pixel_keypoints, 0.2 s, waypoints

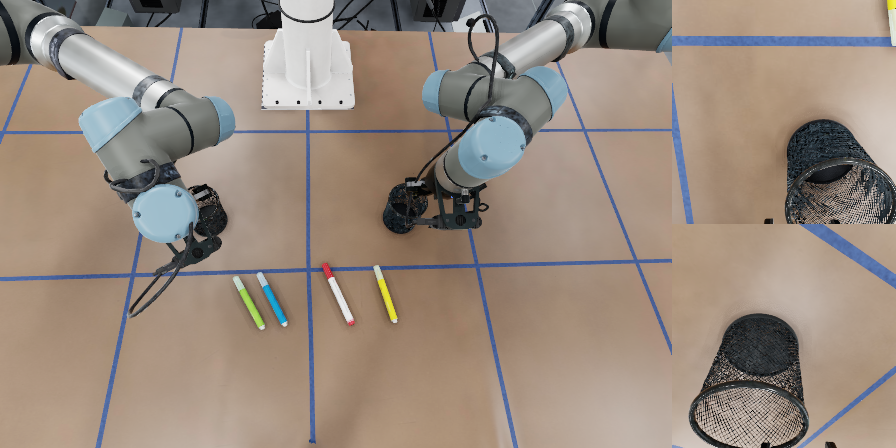R -328 -41 755, -35 -10 93, -84 47 -26, 41. L 198 -67 793, -6 13 99, -100 1 -6, 39. Camera 812, 5 -41 -91

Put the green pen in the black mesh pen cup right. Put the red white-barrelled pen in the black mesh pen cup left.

R330458467352454474326472476 L614414470578446472608445473
